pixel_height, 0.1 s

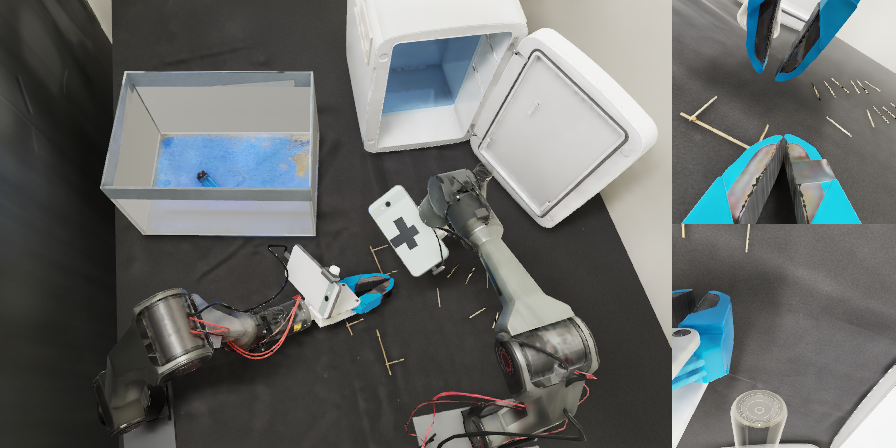R 183 931 309, -7 99 7, -50 -10 86, 13. L 119 949 233, 83 38 42, 55 -40 -73, 0. Camera 968, 1 93 36, 100 -1 0

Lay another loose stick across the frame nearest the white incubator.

R439252037498481493501 L388283019
